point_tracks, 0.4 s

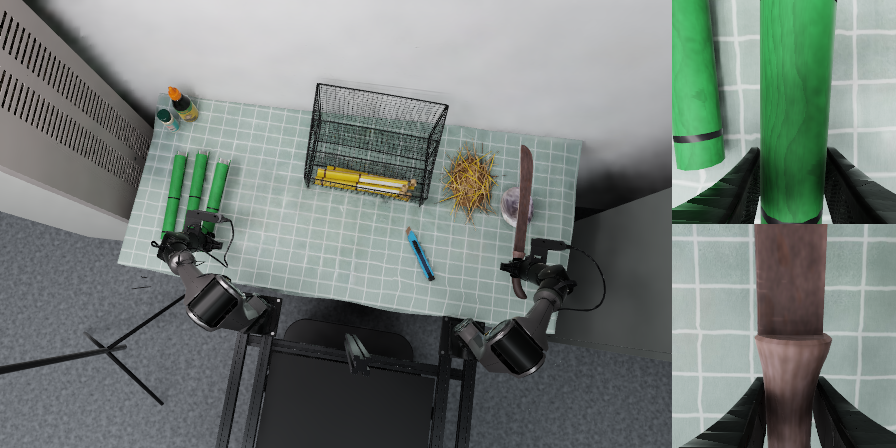R 513 117 1235, 0 -6 100, 99 13 1, 26. L -379 40 1263, 5 -7 100, 98 20 -3, 34. Camera 1308, 0 -19 -98
0: (536.9, 272.7, 1.116)
1: (509.3, 264.4, 1.235)
2: (525.2, 266.4, 1.236)
10: (189.4, 242.4, 1.143)
11: (214.3, 239.5, 1.262)
12: (196.2, 235.8, 1.264)

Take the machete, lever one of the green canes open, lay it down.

0: (527.6, 268.0, 1.062)
1: (505.0, 258.1, 1.181)
2: (512.4, 258.1, 1.181)
10: (199.5, 244.8, 1.113)
11: (218.4, 239.4, 1.232)
12: (211.8, 236.9, 1.232)
